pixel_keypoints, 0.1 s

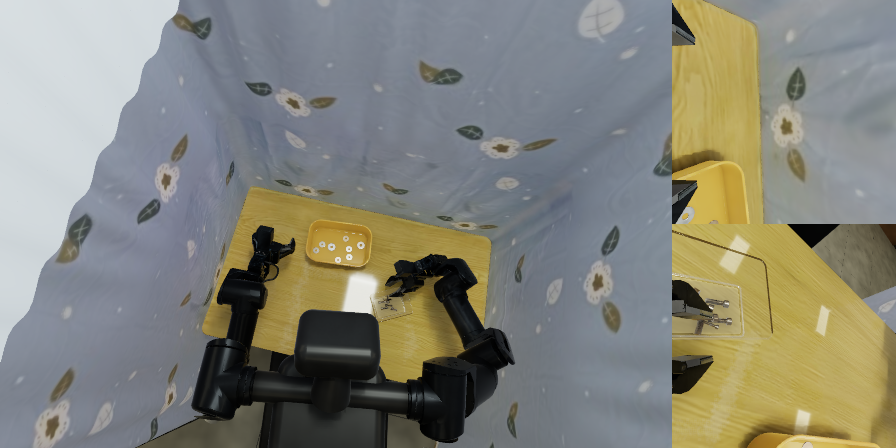R 203 238 1371, -62 53 58, -25 -83 49, 35. L -201 36 1321, 21 -55 81, 97 25 -8, 107. Camera 1420, 2 -34 -94

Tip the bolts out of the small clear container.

R579576505557607507553590503
